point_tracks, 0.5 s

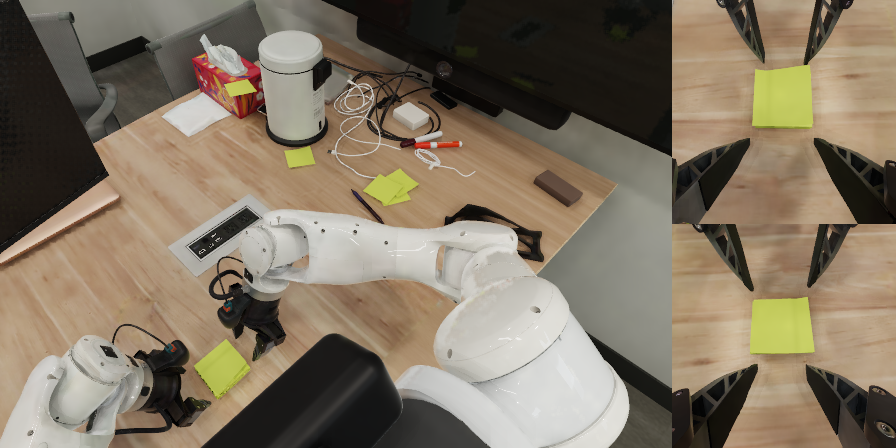R -167 229 830, -29 80 52, -69 -56 47, 57. L -261 296 773, 29 37 88, 69 56 -46, 78. Camera 815, 0 -64 -77
0: (262.1, 298.6, 0.767)
1: (261.5, 356.6, 0.812)
2: (238.0, 329.3, 0.848)
10: (145.6, 386.6, 0.667)
11: (206.0, 409.5, 0.751)
12: (176.8, 369.5, 0.796)

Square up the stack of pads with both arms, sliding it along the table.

0: (260.0, 300.6, 0.767)
1: (259.7, 358.1, 0.813)
2: (236.6, 331.2, 0.848)
10: (148.4, 385.9, 0.673)
11: (204.2, 404.4, 0.761)
12: (181.7, 373.7, 0.796)
